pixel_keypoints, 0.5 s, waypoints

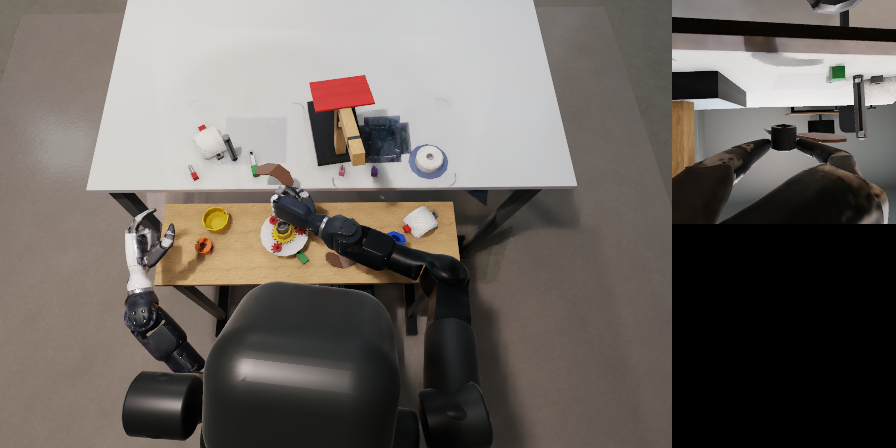R -120 -85 1102, -17 -73 66, -98 14 -10, 18, tips -1 92 168, 6 135 172, -6 102 117, -26 105 118, -44 107 116. L -395 -12 1017, 62 -78 8, -78 -61 9, 46, tips -6 73 182, -5 140 187, 9 98 122, 27 101 123, 45 104 119. Camera 1085, 0 -37 -93

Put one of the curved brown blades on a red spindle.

R478547548465491535458495535 L293554500316478500340507500t500500500i500500500
